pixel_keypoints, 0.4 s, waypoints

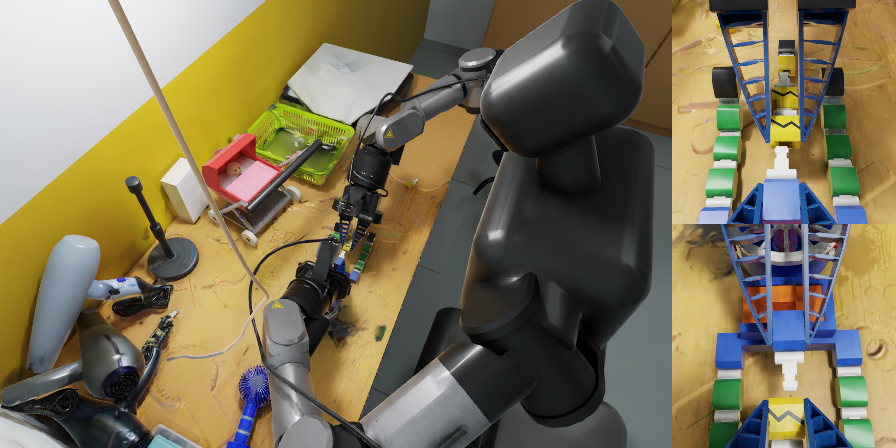R 29 51 974, -25 93 25, -92 -32 23, 18. L 4 92 944, 36 -40 84, 92 32 -24, 18. Camera 866, 0 -59 -81

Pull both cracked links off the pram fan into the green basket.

R526456504516528506509525502 L481599500505560502497556498
